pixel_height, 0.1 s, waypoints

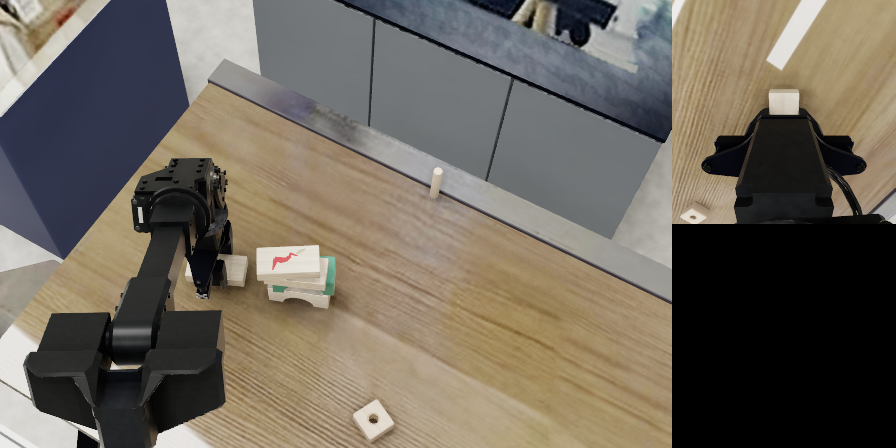R -118 812 420, 0 100 1, 10 -1 99, 27. Camera 841, 0 87 50, 100 0 0

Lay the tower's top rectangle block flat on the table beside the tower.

R222267021499500500494
